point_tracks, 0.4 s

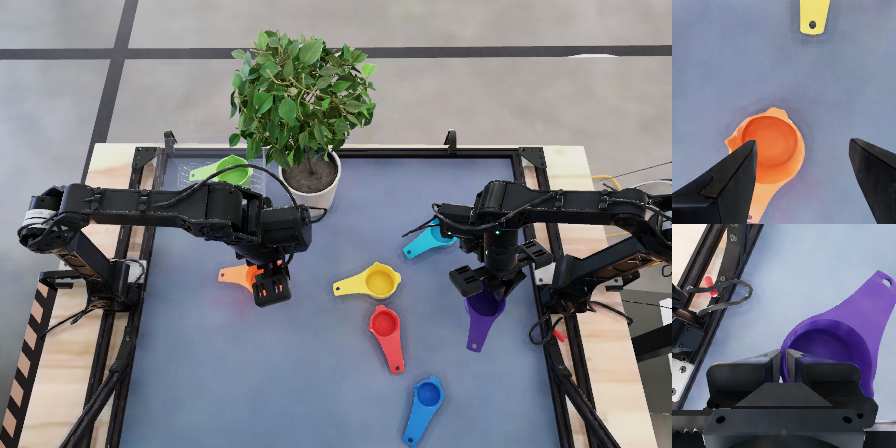R 320 140 952, 19 78 59, -93 33 -14, 4. L -105 71 891, 23 35 91, 23 89 -40, 47. Camera 1027, 1 -42 -91
0: (501.3, 249.7, 0.881)
1: (506.0, 294.0, 0.954)
2: (495.2, 298.3, 0.950)
10: (253.0, 242.3, 0.782)
11: (281.8, 280.2, 0.878)
12: (274.9, 246.2, 0.905)

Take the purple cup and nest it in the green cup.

0: (501.1, 249.6, 0.881)
1: (505.1, 294.3, 0.953)
2: (496.0, 297.9, 0.951)
10: (276.2, 265.6, 0.780)
11: (303.9, 301.2, 0.875)
12: (295.7, 266.4, 0.902)
